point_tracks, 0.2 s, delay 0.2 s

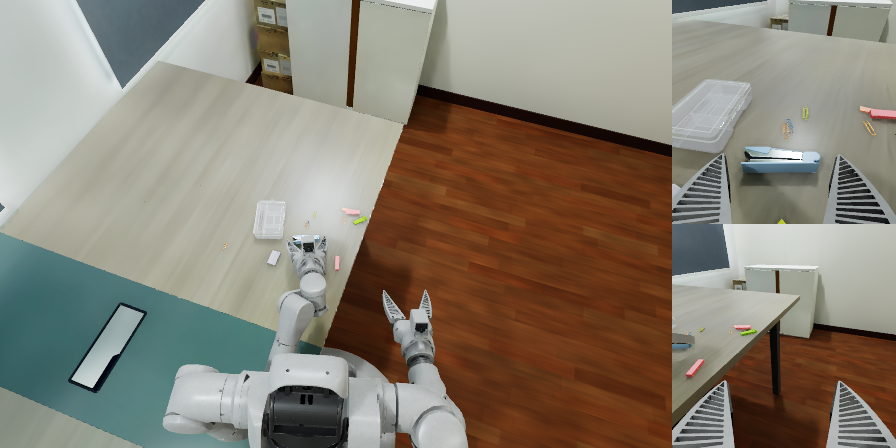R 204 210 1222, -3 -56 83, 100 0 3, 111. L -99 59 1394, -13 -40 91, 99 -10 9, 113. Camera 1244, 2 -53 -85
0: (412.0, 325.6, 1.122)
1: (382.9, 294.9, 1.220)
2: (426.6, 294.6, 1.224)
10: (309.1, 258.1, 1.285)
11: (326.1, 239.2, 1.400)
12: (287.0, 243.4, 1.388)

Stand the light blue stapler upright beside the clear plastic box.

0: (411.9, 325.7, 1.122)
1: (382.5, 294.9, 1.220)
2: (426.9, 294.7, 1.224)
10: (308.8, 257.5, 1.301)
11: (325.1, 238.9, 1.416)
12: (287.9, 242.9, 1.404)
